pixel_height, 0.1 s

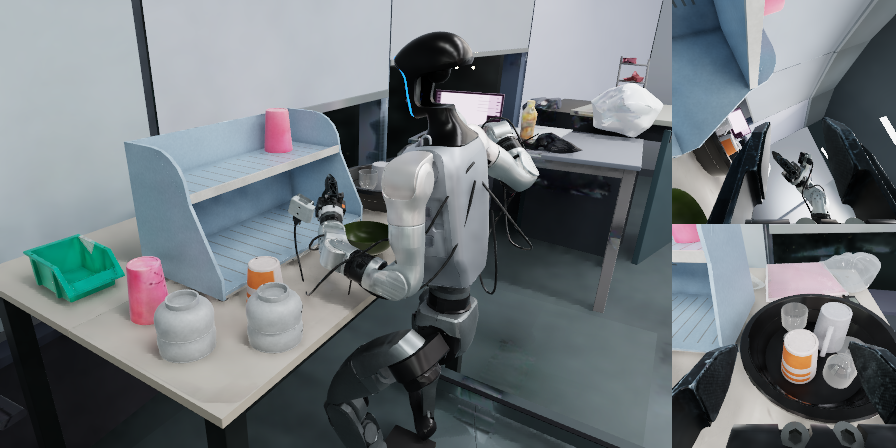R 264 322 1382, -85 30 44, 46 2 89, 83. L -16 345 1098, -5 -45 89, 24 -87 -43, 36. Camera 528, 0 37 93, 100 0 0

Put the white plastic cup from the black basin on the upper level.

R445152188500505498501 L329185182500500500499
